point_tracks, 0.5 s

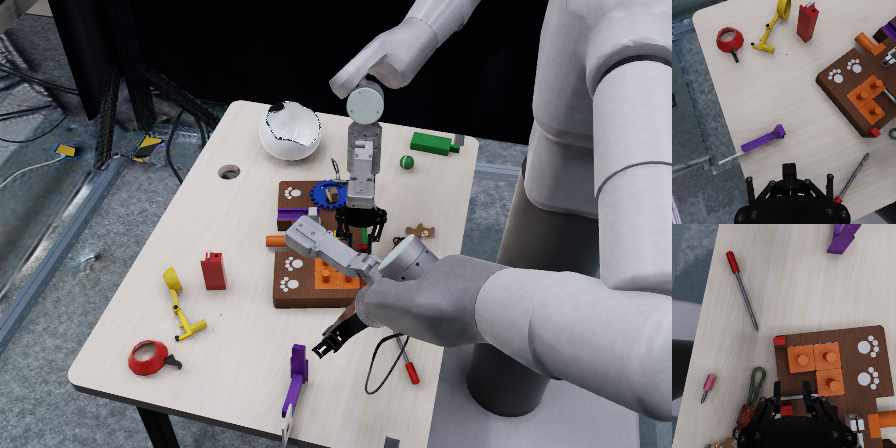R 42 36 1207, -3 93 36, -100 -5 5, 27. L -7 162 998, -41 39 82, 56 -60 57, 0. Camera 984, 0 -69 -72
0: (362.6, 179.5, 1.164)
1: (373.0, 244.8, 1.206)
2: (346.8, 243.5, 1.208)
10: (368.2, 310.4, 0.899)
11: (334.9, 329.3, 1.003)
12: (327.2, 338.7, 0.992)

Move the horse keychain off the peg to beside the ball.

0: (393.6, 173.0, 1.181)
1: (399.7, 236.2, 1.232)
2: (371.1, 230.3, 1.242)
10: (368.2, 310.5, 0.899)
11: (335.0, 329.3, 1.004)
12: (327.2, 338.9, 0.992)
